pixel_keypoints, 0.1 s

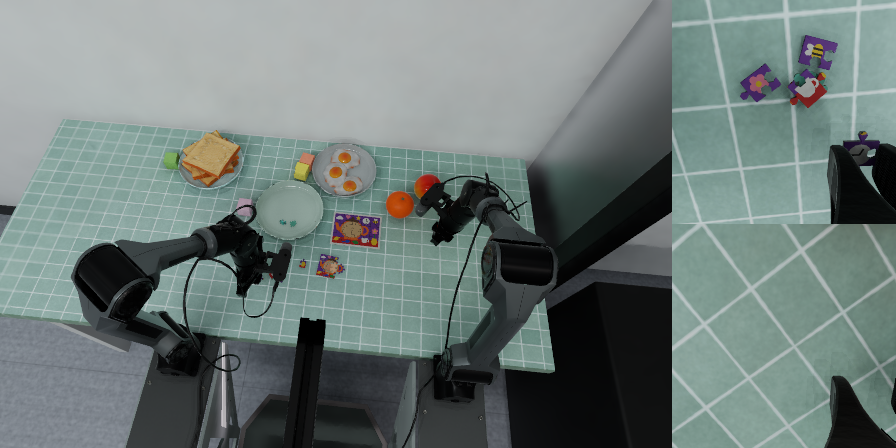R 269 21 1056, -12 37 92, 66 -66 36, 29. L -192 126 989, -1 46 89, -19 87 -45, 18. Camera 979, 2 -46 -89

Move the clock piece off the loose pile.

R622485500597524499610502501 L444547502448586503450568500
